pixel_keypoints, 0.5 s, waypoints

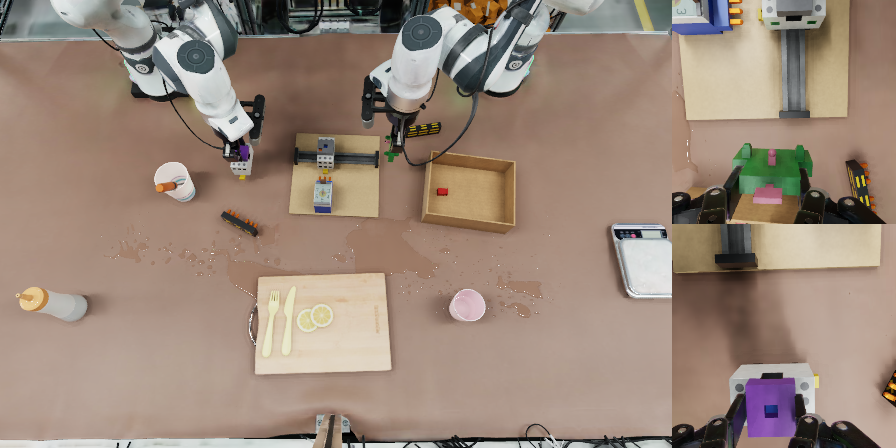R -260 -195 1080, 1 34 94, -4 94 -34, 40. L 153 -211 1025, 1 36 93, 9 -93 35, 44. Camera 1056, -1 -34 -94

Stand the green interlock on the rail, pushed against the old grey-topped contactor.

R392354500404387494403397506 L511342574510374560510386574
